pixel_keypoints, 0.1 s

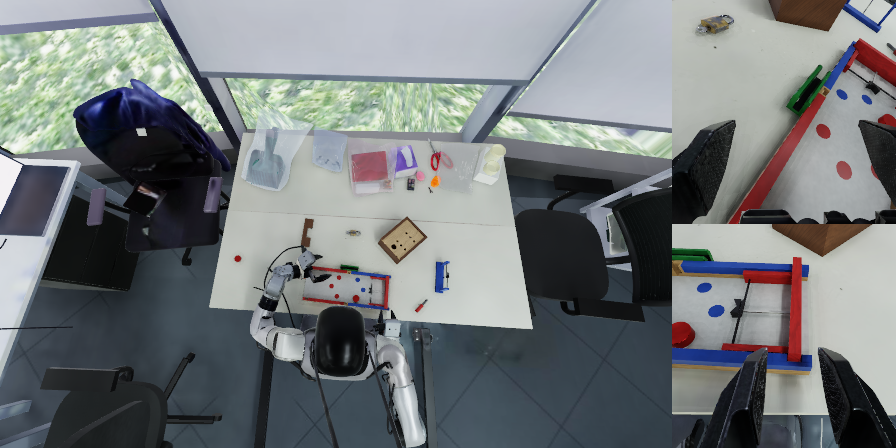R 183 321 1019, 4 -68 73, 100 5 -1, 33. L -44 160 1066, 87 -9 49, 40 71 -58, 83. Camera 1122, 1 -32 -95

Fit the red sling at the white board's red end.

R552682504544632504555635504
